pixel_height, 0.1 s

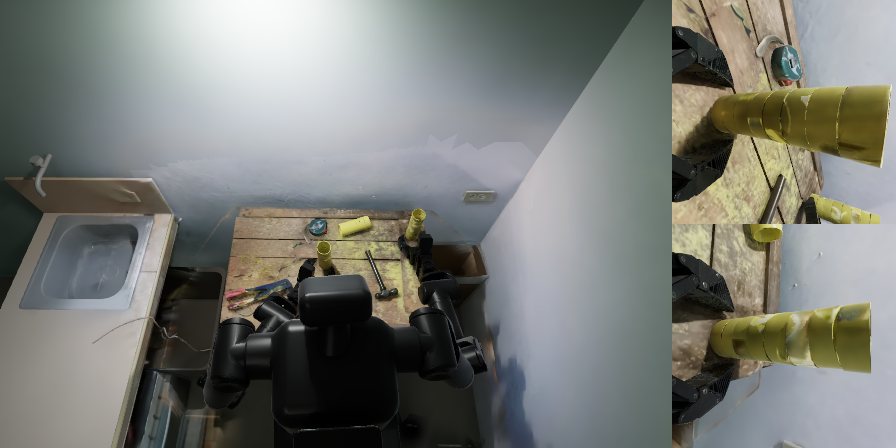R 312 1390 719, -5 47 88, 100 0 5, 68. L -46 1398 595, 40 46 79, 89 0 -45, 69. Camera 1396, 0 87 49, 100 0 0

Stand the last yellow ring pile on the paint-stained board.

R412235005500500500501 L325264000500500500501
